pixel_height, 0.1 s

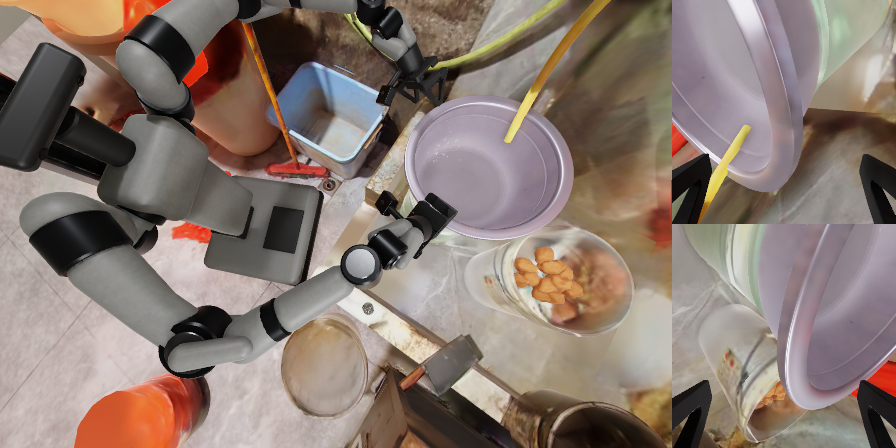R 161 531 121, 56 77 30, 50 -60 62, 89. L 178 528 457, 53 77 -36, -42 61 67, 89. Camera 1063, -12 97 23, 99 12 0

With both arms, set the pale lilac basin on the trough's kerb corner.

R435221523501499500500 L429103525500500500500
